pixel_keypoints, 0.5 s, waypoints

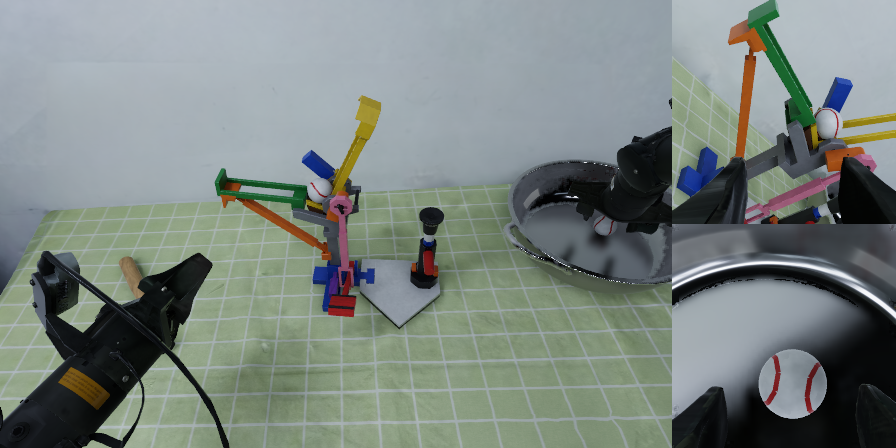R 446 -10 676, 33 31 89, 83 35 -43, 53. L -156 55 450, 40 -60 70, 46 -52 -71, 39. Camera 547, -7 -71 -70

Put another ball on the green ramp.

R789459537746489529793509533 L270715500364556496351594503
